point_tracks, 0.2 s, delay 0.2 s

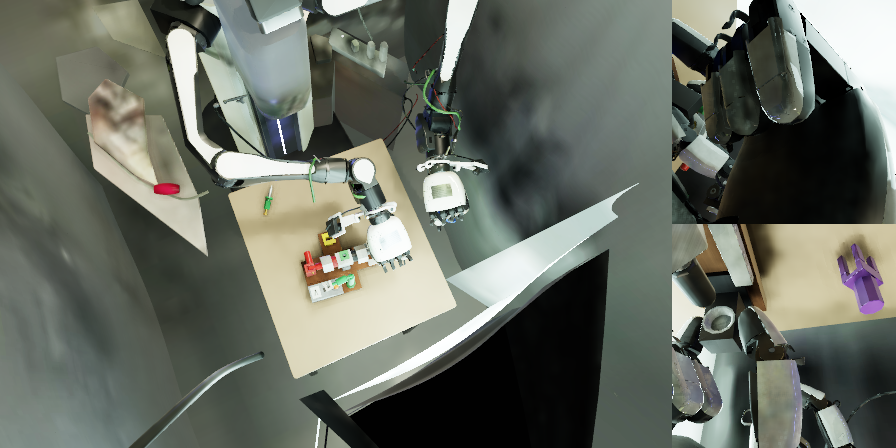R 143 51 1456, 64 6 77, -28 -91 30, 24, tips 43 98 65, 46 48 71, 22 75 5, 35 74 -9, 46 75 -28. L 260 -22 1452, -33 50 80, 5 85 -52, 16, tips 39 -95 71, 39 -51 72, 22 -73 14, 36 -74 -2, 51 -73 -16. Camera 1452, 0 -28 -96
0: (365.0, 243.4, 1.363)
1: (396.9, 253.2, 1.449)
2: (391.4, 236.6, 1.462)
3: (0.043, 0.098, 0.065)
4: (0.046, 0.048, 0.071)
5: (0.022, 0.075, 0.005)
6: (0.035, 0.074, -0.009)
7: (0.046, 0.075, -0.028)
10: (466.0, 188.3, 1.356)
11: (442.6, 221.5, 1.443)
12: (440.4, 208.9, 1.462)
13: (0.039, -0.095, 0.071)
14: (0.039, -0.051, 0.072)
15: (0.022, -0.073, 0.014)
16: (0.036, -0.074, -0.002)
17: (0.051, -0.073, -0.016)

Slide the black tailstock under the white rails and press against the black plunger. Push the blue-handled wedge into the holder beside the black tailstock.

0: (360.3, 245.1, 1.363)
1: (391.1, 252.0, 1.452)
2: (387.7, 241.4, 1.460)
10: (465.9, 188.3, 1.357)
11: (442.0, 218.6, 1.448)
12: (440.8, 211.7, 1.458)
